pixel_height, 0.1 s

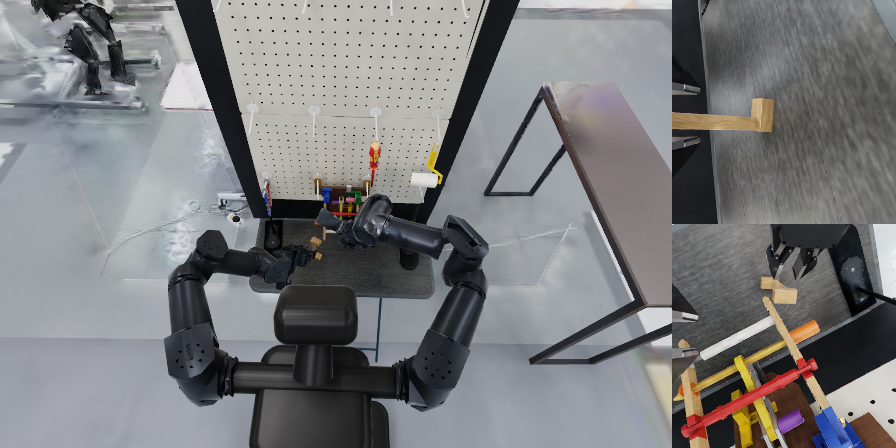R 42 1073 671, -12 84 53, 48 -41 77, 20. L -97 1259 713, 38 70 61, -88 6 47, 32. Camera 1369, 0 83 55, 100 -1 0

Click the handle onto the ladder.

R347235297500500500499 L309249111502503504501
